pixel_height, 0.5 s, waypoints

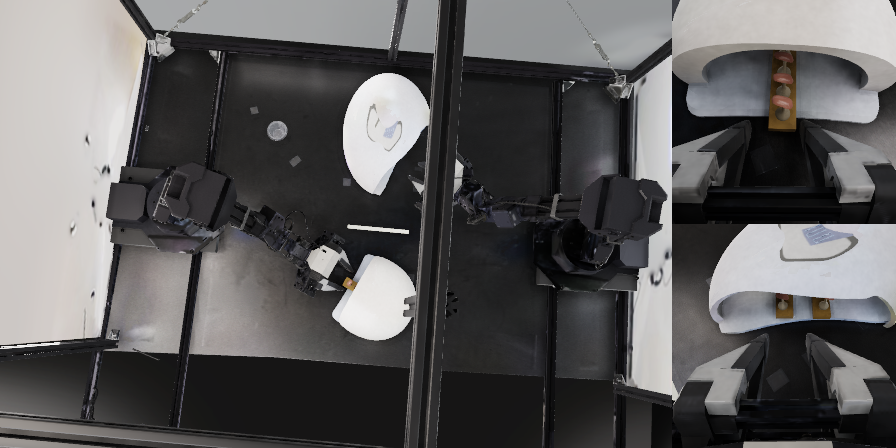R 171 1409 330, -64 57 52, 61 -3 79, 32. L 5 1473 89, 69 62 -39, -48 -2 -88, 41. Camera 1488, -1 99 15, 100 1 0

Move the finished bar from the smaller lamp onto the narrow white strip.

R417172080500500500501 L346281019500501498459
